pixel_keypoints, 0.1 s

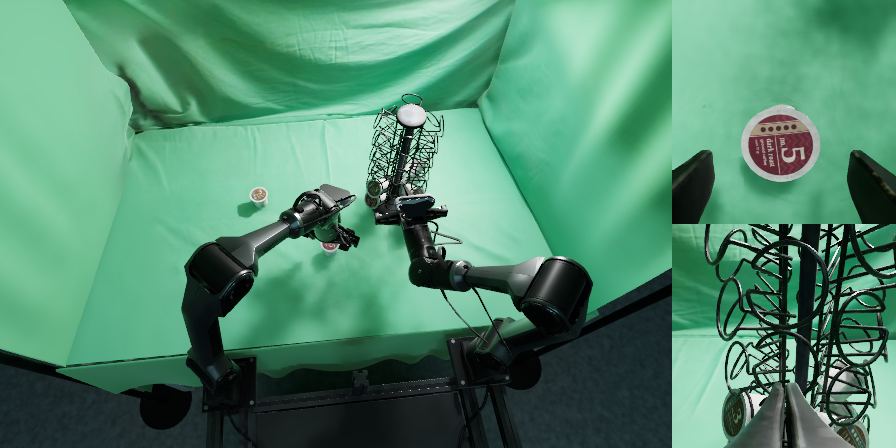R 158 -73 936, -12 -78 61, 99 -12 5, 0. L -17 39 1024, 6 34 94, 93 32 -17, 74. Camera 991, -1 -49 -87

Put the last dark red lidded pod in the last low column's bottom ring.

R580514500563454500572452500 L490503514512535512475516513
